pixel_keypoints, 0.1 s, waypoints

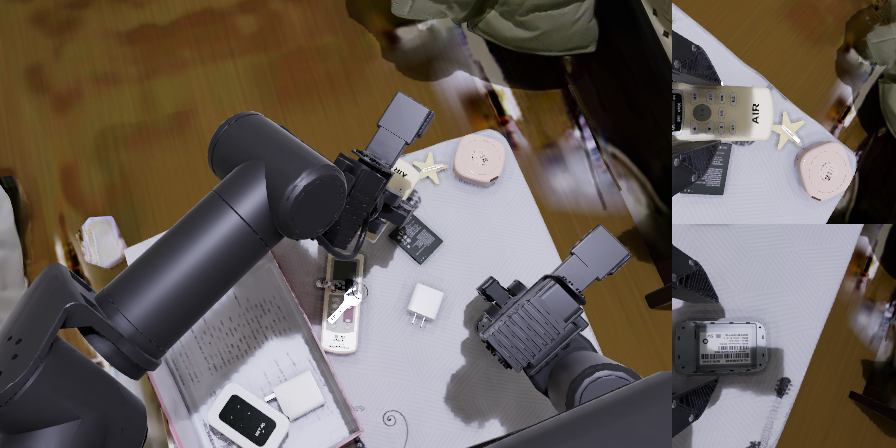R 239 125 855, 17 10 98, 66 72 -19, 68. L 63 -37 883, 23 -5 97, 82 54 -17, 52. Camera 905, 0 -30 -95

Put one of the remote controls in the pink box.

R686648499649602499701676499 L524463485558479489525446486
